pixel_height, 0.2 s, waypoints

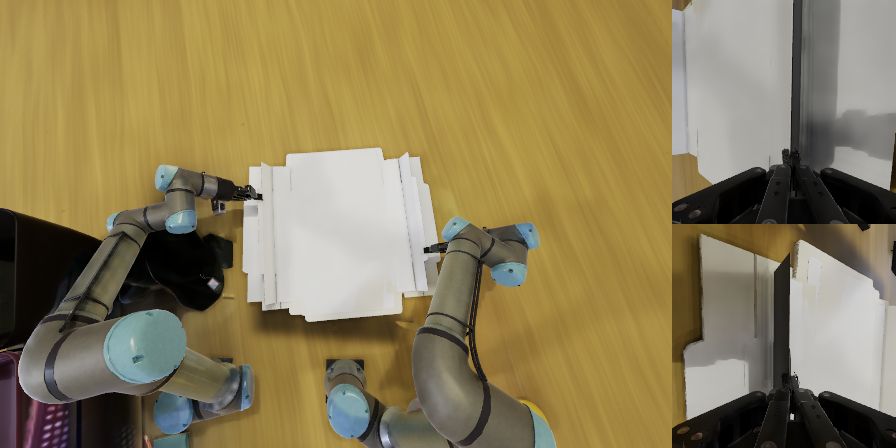R 337 938 95, -65 76 -5, -76 -65 -7, 2. L -285 934 293, 64 77 6, -76 64 -6, 3. Camera 1035, 1 98 20, 100 -1 0

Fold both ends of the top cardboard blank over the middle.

R426250116501500492498 L261195119499500509497
